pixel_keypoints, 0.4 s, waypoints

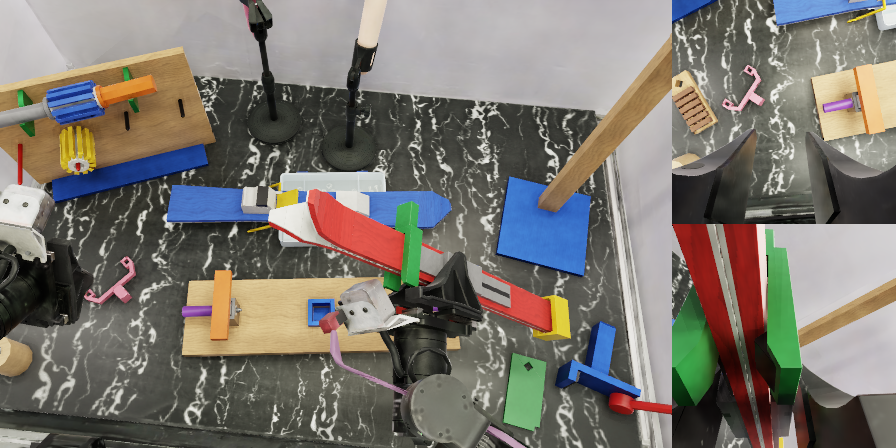R 127 50 621, 6 -92 38, 62 -26 -74, 42. L -328 62 631, 13 -42 90, 98 18 -6, 37. Camera 893, 1 -41 -91

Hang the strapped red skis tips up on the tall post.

R712714351696537319716537378 L166664500260581500212568500
